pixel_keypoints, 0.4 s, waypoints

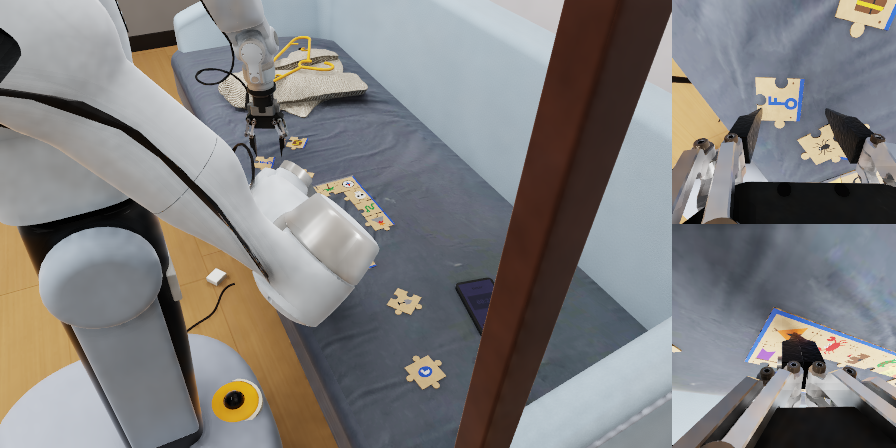R -7 88 1157, 31 44 85, -78 -39 49, 0. L -174 -183 1451, 2 78 62, 100 1 -4, 63. Camera 823, -1 -77 -64

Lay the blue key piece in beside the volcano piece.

R477528500500567500493561500 L426332507447394508413393508
